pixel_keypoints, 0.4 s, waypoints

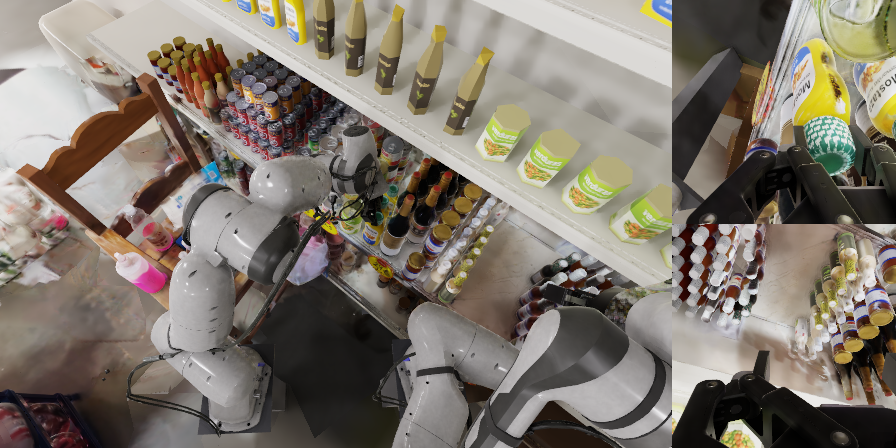R 430 135 628, 19 5 98, -94 -28 20, 89. L 131 -20 1162, 24 64 73, 40 -75 53, 39. Camera 1275, 1 -48 -88

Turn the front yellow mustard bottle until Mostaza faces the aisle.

R781634500775629500709599500 L534453499541488490539495508
